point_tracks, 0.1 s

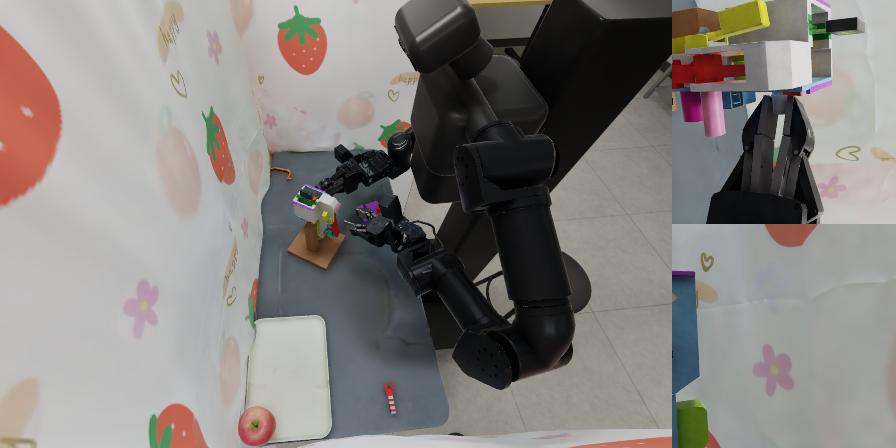R -47 -97 952, -84 46 -29, 4 59 81, 18. L 53 -14 926, -73 -31 61, 63 -64 43, 49. Camera 956, 0 -56 -83
0: (353.2, 175.4, 0.987)
1: (320.1, 187.5, 0.936)
2: (321.1, 196.0, 0.967)
10: (387.8, 232.3, 0.853)
11: (361.0, 211.8, 0.941)
12: (346.8, 226.6, 0.911)

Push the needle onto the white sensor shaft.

0: (353.0, 175.9, 0.986)
1: (320.0, 190.1, 0.942)
2: (320.5, 194.5, 0.959)
10: (387.9, 232.3, 0.853)
11: (361.0, 211.9, 0.941)
12: (346.9, 226.7, 0.911)
